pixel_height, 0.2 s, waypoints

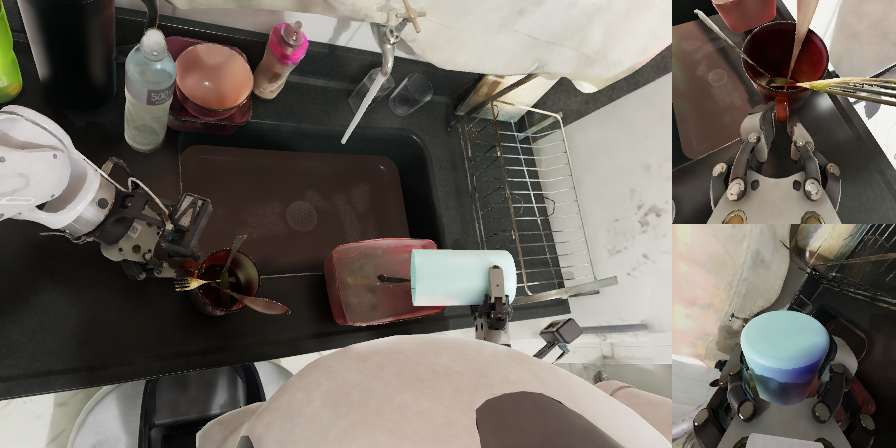R 538 544 134, 4 -3 100, 52 85 1, 97. L 71 657 125, 79 54 -28, -30 -5 -95, 13. Camera 720, 41 86 29, 90 -43 0

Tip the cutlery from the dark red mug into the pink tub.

R508273194503499488459 L184267063500500500487
